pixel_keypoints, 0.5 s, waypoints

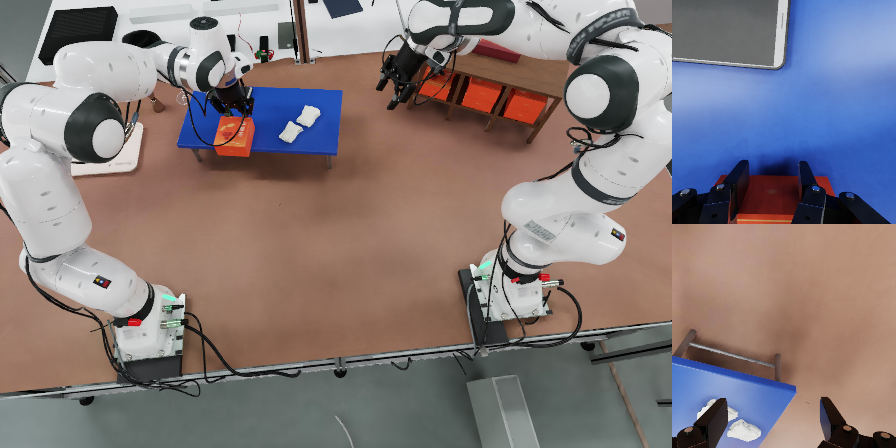R 144 -371 1134, -42 55 72, 33 83 -45, 78. L -319 -345 1259, 3 43 90, 100 6 -6, 44. Camera 1136, -2 -43 -90

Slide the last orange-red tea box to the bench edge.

R501255457483293468511322486 L393308494414348495392347495
